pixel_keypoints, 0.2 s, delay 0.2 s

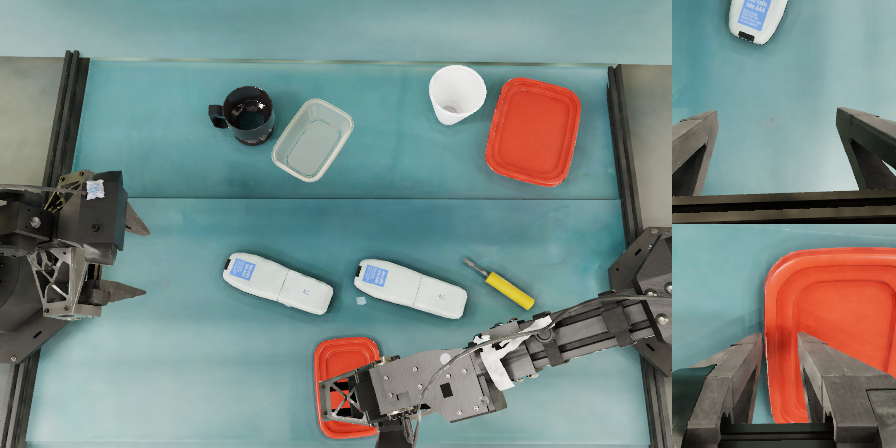R 56 228 782, 0 33 94, -100 8 -3, 20. L -230 44 695, 46 25 85, 2 96 -29, 66. Camera 835, 0 -29 -96

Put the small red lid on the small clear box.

R551745510561752509528756509 L216521500302613499307501501
